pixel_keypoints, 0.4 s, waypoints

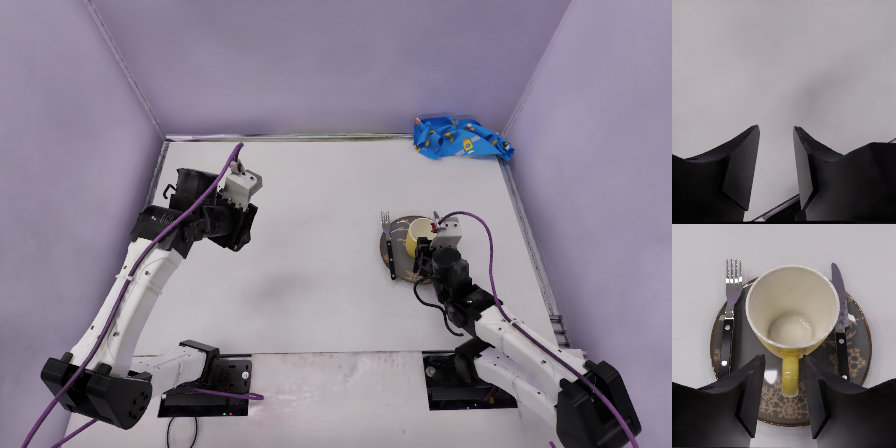R 227 67 940, -5 -57 82, 100 -3 5, 36. L -210 20 817, 32 -5 95, 85 45 -26, 30. Camera 936, 1 -52 -85

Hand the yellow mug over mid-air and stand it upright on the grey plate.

R616580383587539410613538408 L370521500415522499396505501
